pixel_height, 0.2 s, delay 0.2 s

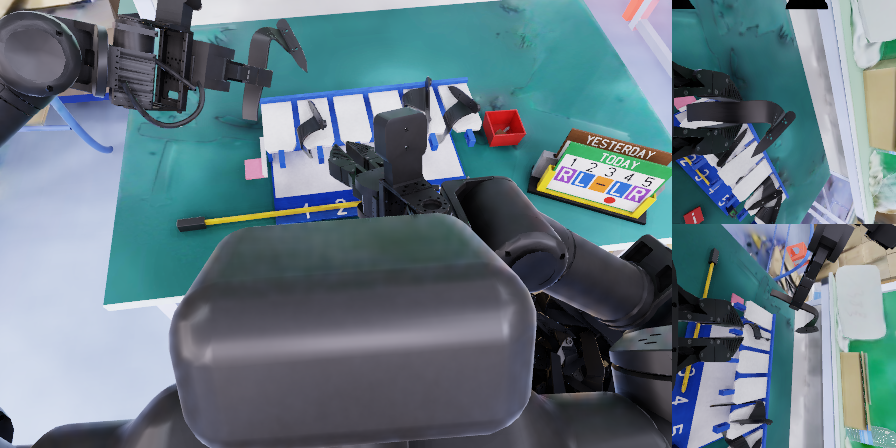R 14 539 429, -37 46 81, 92 10 37, 15. L -130 511 567, 33 70 63, 92 -9 -39, 32. Camera 775, 0 87 50, 100 0 0

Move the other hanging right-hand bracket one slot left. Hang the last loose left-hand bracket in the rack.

R364121293490495509501 L273078279510510489468
